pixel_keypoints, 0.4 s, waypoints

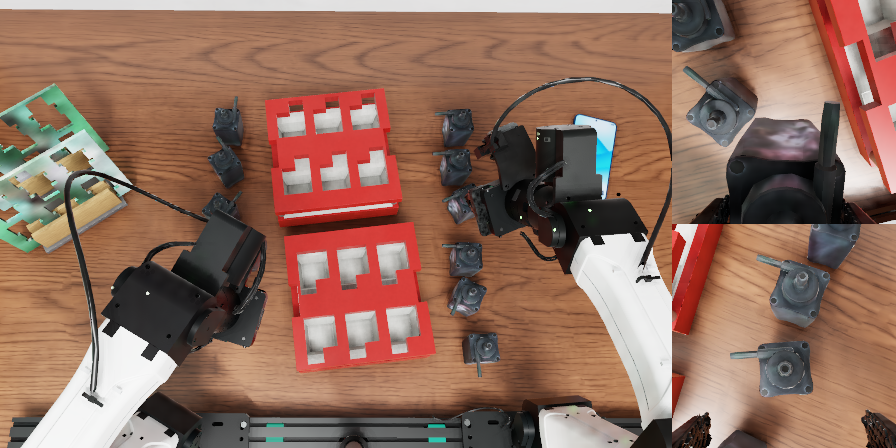R 224 -47 808, -19 -21 96, 92 -37 11, 63. L -131 110 734, 7 15 99, 96 27 -11, 41. Camera 903, 0 -32 -95

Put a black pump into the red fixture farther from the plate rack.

R681446559621468553665436556 L452436517470460520456459512
